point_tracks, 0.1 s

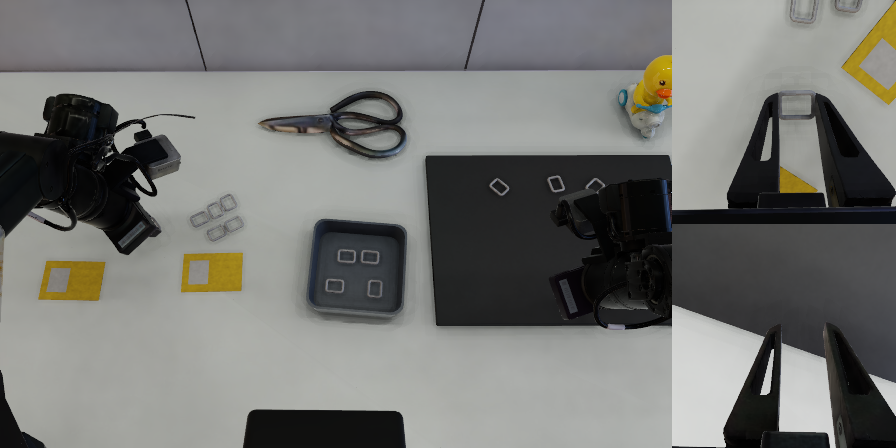R 286 75 829, -12 12 99, 94 -30 15, 27. L -244 -1 885, 27 23 93, 61 71 -35, 24. Camera 855, 0 -42 -91
0: (624.2, 281.5, 0.711)
1: (554.2, 291.3, 0.826)
2: (588.6, 279.4, 0.833)
10: (91.6, 198.8, 0.772)
11: (156.6, 234.9, 0.877)
12: (139.4, 211.0, 0.892)

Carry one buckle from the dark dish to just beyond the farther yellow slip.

0: (624.2, 281.4, 0.711)
1: (554.5, 291.1, 0.826)
2: (588.3, 279.4, 0.832)
10: (37.8, 193.8, 0.785)
11: (101.9, 218.0, 0.897)
12: (92.1, 209.0, 0.902)
